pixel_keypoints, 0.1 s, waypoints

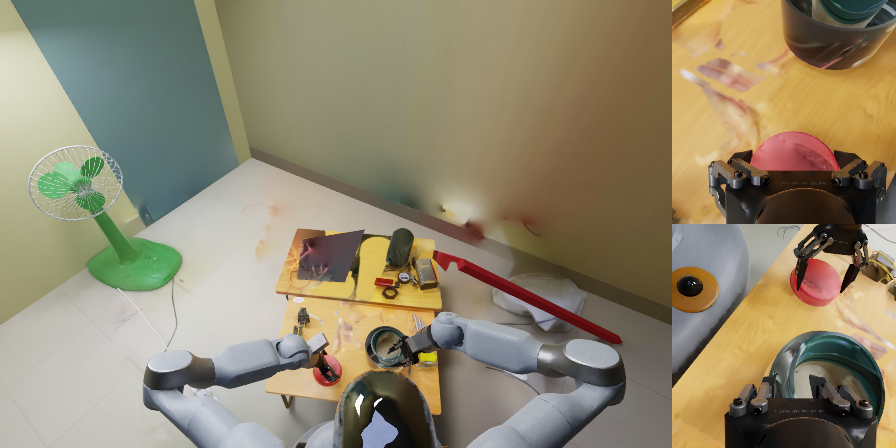R 194 472 1241, -44 56 70, -36 -83 44, 39. L -11 524 1314, 41 47 78, 48 62 -62, 97. Camera 1321, -3 -70 -72

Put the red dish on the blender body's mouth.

R578682494561714492553685496 L483700488502721499492695480
